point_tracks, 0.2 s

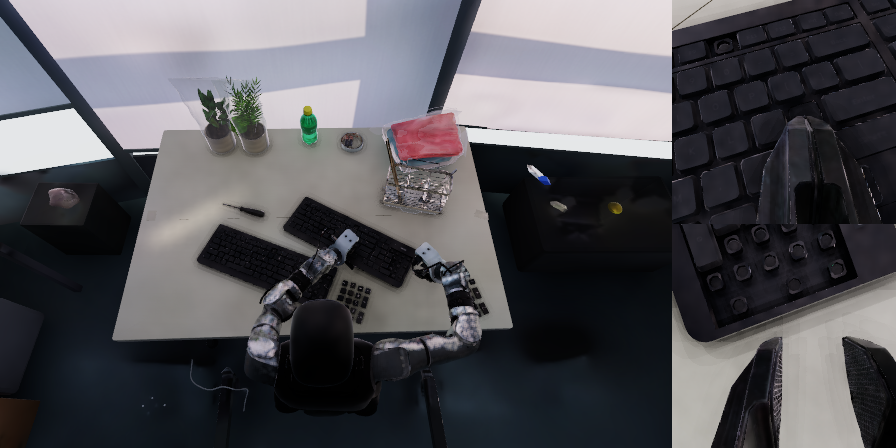R 257 141 1148, -38 4 92, 74 -58 33, 30. L 62 72 1213, 58 -23 78, 68 66 -32, 0. Camera 1129, 1 -46 -89
0: (444.8, 272.9, 1.037)
1: (414.0, 274.9, 1.139)
2: (424.8, 264.9, 1.156)
10: (333.2, 257.1, 1.120)
11: (357.1, 248.1, 1.210)
12: (352.8, 244.0, 1.216)

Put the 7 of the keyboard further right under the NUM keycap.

0: (434.7, 263.5, 1.049)
1: (404.9, 268.8, 1.149)
2: (414.5, 257.7, 1.167)
10: (330.4, 261.2, 1.131)
11: (352.7, 254.0, 1.227)
12: (348.4, 250.0, 1.233)
